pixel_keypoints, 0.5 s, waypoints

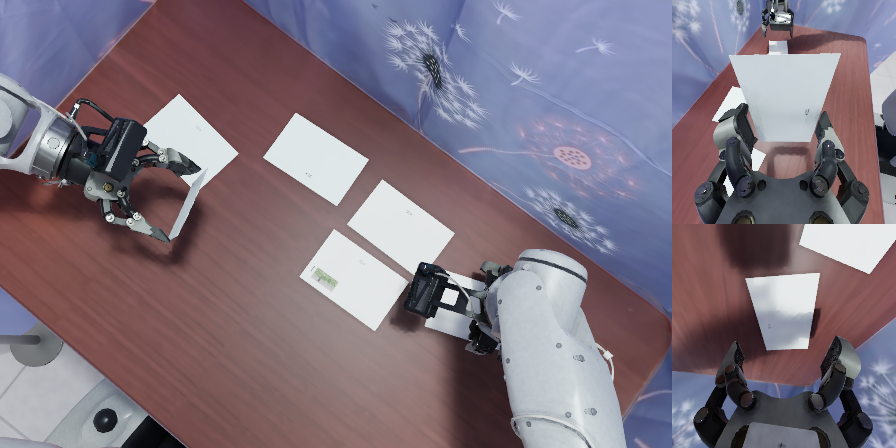R 214 125 900, -2 17 99, 36 -92 17, 113. L -200 -24 801, 87 40 30, -35 91 -21, 84. Camera 956, 1 -19 -98

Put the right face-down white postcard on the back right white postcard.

R666618524631689519655566521 L250412502326521502356420498
